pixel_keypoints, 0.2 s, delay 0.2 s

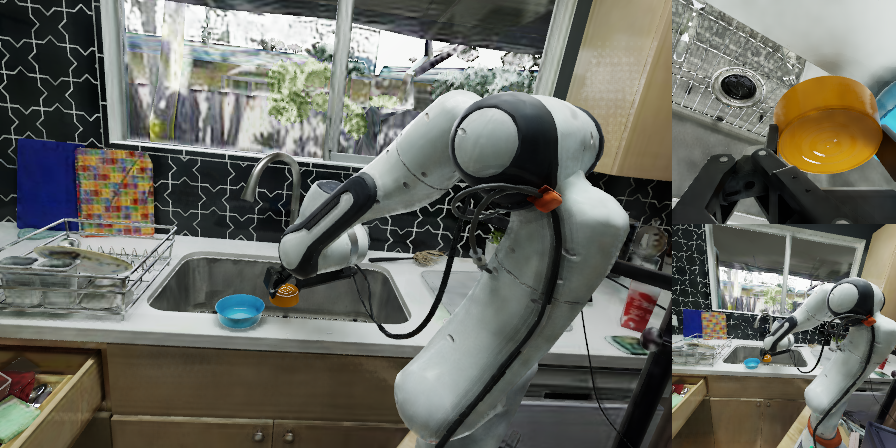R -131 173 931, -36 73 58, -80 8 -59, 70. Camera 513, 11 -95 -28

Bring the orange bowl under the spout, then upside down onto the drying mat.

R447538547448578538430582573
